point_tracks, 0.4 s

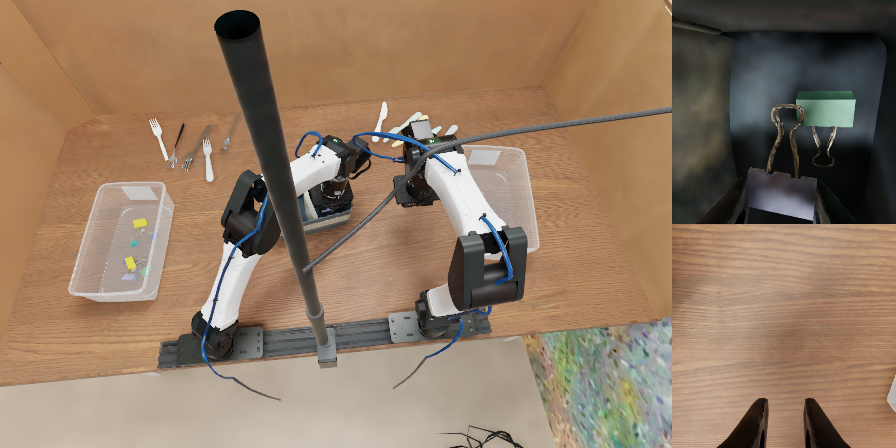R 181 -54 926, 1 32 95, 99 -10 2, 19. L -24 -49 1045, -15 38 91, 95 -20 24, 32. Camera 965, -2 -46 -89
0: (421.3, 180.3, 0.812)
1: (403.2, 202.3, 0.926)
2: (419.4, 200.7, 0.926)
10: (333.7, 185.0, 0.935)
11: (336.3, 204.1, 1.051)
12: (317.9, 207.6, 1.039)

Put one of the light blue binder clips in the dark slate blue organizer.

0: (421.3, 180.3, 0.812)
1: (403.2, 202.3, 0.926)
2: (419.4, 200.7, 0.927)
10: (333.7, 186.0, 0.938)
11: (335.2, 205.3, 1.053)
12: (318.4, 208.4, 1.041)
